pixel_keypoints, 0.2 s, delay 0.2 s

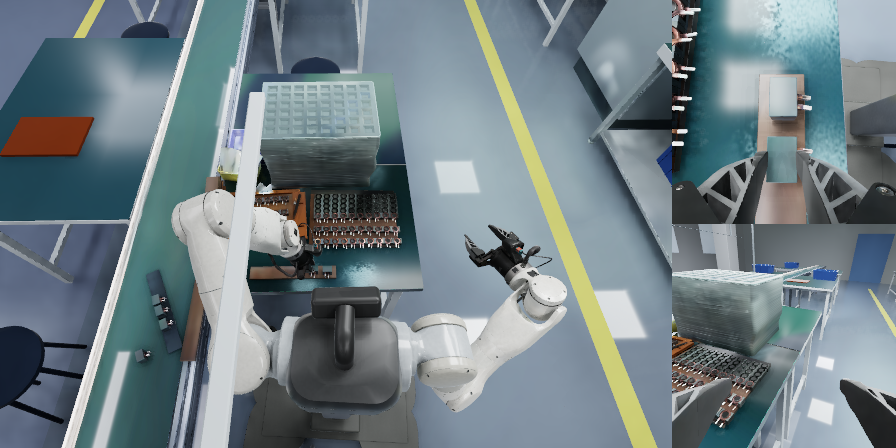R 417 31 1055, -37 -64 68, 92 -34 18, 82. L -84 148 1242, 33 48 82, 2 86 -51, 21. Camera 1204, 2 -50 -86

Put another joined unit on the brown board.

L461544502476576499476553505
